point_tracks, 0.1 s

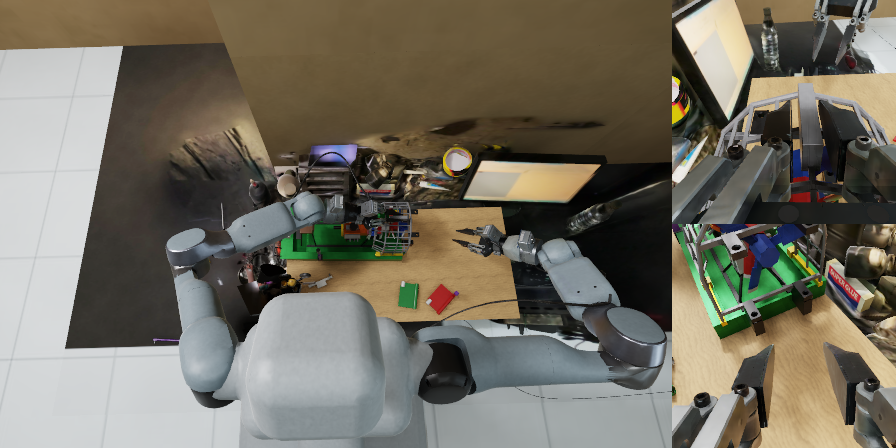R 399 39 1179, -71 -17 68, 44 -86 25, 34. L 203 -21 1147, 97 8 22, -1 96 -29, 18. Camera 1460, -1 -29 -96
0: (494.5, 243.5, 1.097)
1: (454.5, 243.1, 1.173)
2: (460.4, 228.9, 1.186)
10: (363.7, 214.2, 1.120)
11: (399.9, 223.1, 1.141)
12: (399.4, 211.9, 1.152)

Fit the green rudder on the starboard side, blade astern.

0: (494.5, 243.5, 1.097)
1: (454.3, 243.6, 1.172)
2: (460.7, 228.4, 1.187)
10: (363.8, 214.3, 1.121)
11: (400.0, 223.2, 1.141)
12: (399.5, 212.0, 1.152)
